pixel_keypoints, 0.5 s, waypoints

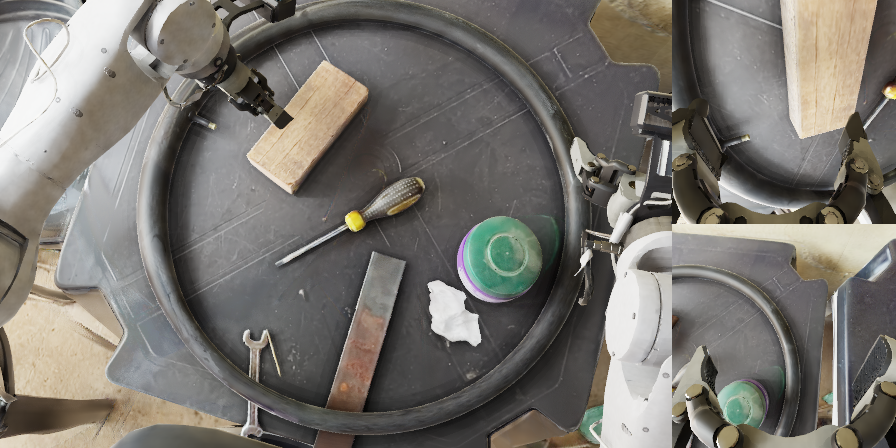R 312 -77 857, 12 -66 74, 99 15 -3, 121. L -103 -160 1053, 31 22 93, 73 57 -38, 101. Camera 1073, 0 -21 -98

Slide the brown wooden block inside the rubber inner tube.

L420285531492377527423300528
